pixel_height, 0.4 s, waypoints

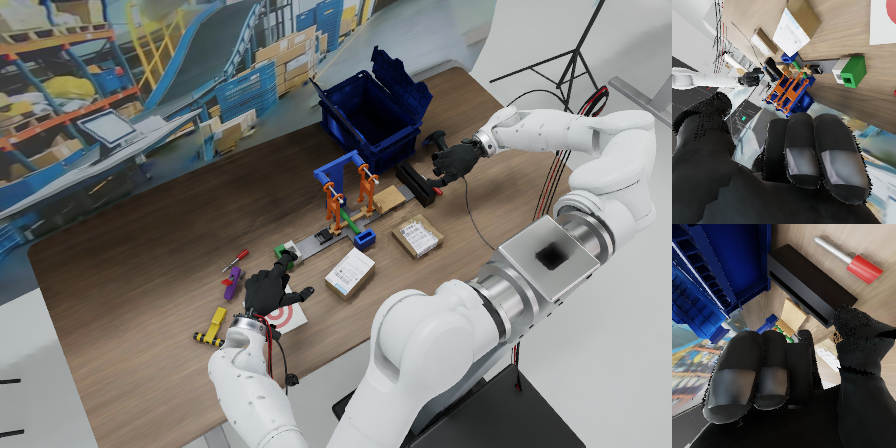R 294 1097 838, -28 96 -1, 90 26 36, 33, tips -18 -118 192, -14 -169 192, -19 -128 102, 4 -122 105, 16 -120 95. L -85 971 462, 84 33 43, -43 -8 90, 68, tips -39 94 196, -38 181 201, -21 118 118, -1 114 120, 10 115 110. Camera 1187, 0 85 53, 100 0 0

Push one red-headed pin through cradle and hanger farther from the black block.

R448181071544479492498t499501500i499499500 L298278216500500500502t501500500i501499500
